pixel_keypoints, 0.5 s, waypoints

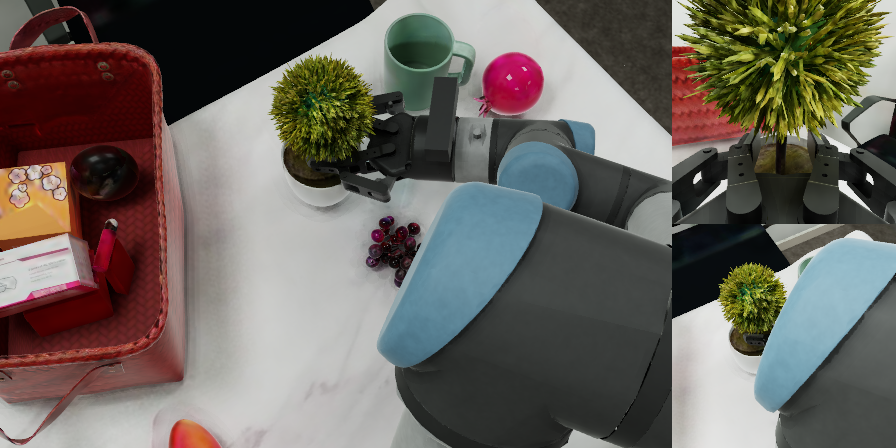R -13 -96 1015, -97 -7 24, 16 -91 39, 43. Camera 1003, 0 -39 -92

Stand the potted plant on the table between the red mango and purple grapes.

R586388501481418500491344502
